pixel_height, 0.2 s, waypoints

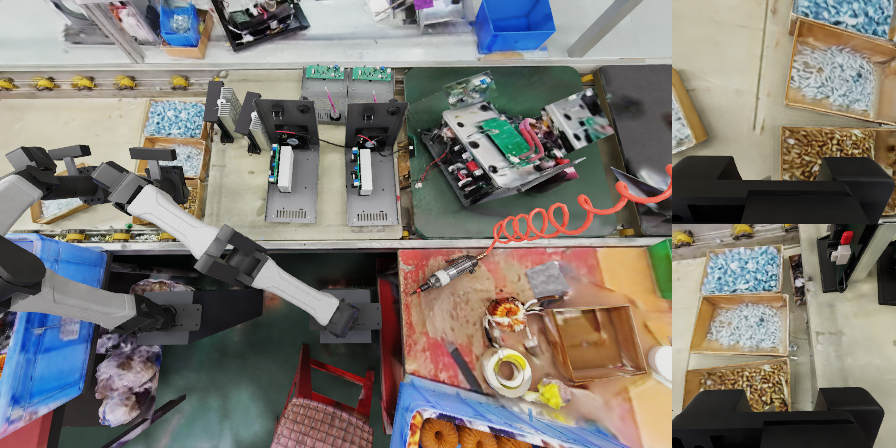R -446 736 262, -7 80 59, 100 10 -1, 23. L -647 766 256, 9 91 41, 99 -14 10, 26. Camera 853, 0 97 23, 100 0 0

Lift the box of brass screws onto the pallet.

R185194111500501500499 L125200079500500501501
